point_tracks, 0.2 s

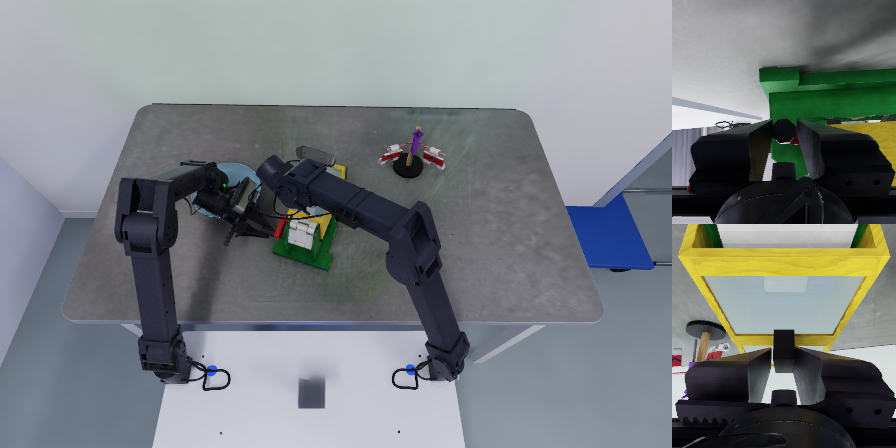R -48 -95 948, 21 -19 96, -95 -28 15, 16. L -181 21 986, 80 50 33, 33 -83 45, 20. Camera 928, 2 -52 -85
0: (303.2, 191.6, 0.833)
1: (323.8, 188.2, 0.945)
2: (310.4, 184.3, 0.950)
10: (225.7, 208.5, 0.946)
11: (270.1, 225.5, 0.995)
12: (263.8, 238.4, 0.977)

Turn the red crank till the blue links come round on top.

0: (304.5, 198.1, 0.846)
1: (322.1, 197.7, 0.961)
2: (314.4, 195.9, 0.965)
10: (227.7, 209.4, 0.960)
11: (269.9, 228.3, 1.010)
12: (265.4, 237.5, 0.997)
